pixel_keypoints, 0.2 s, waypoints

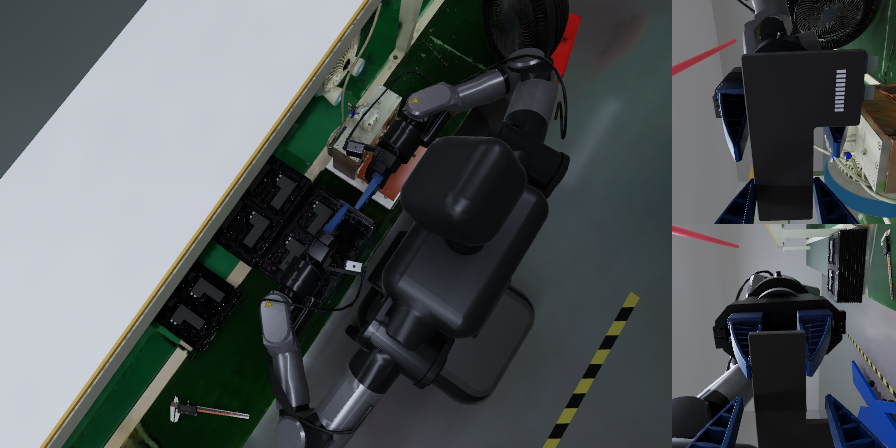R 55 -41 1003, -56 81 -14, 0 16 99, 49. L 21 -34 1000, 56 -82 14, -2 16 99, 31. Camera 1341, 0 -17 -99

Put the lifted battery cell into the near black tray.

R549419498523475501521482494 L481541500508480495509476505
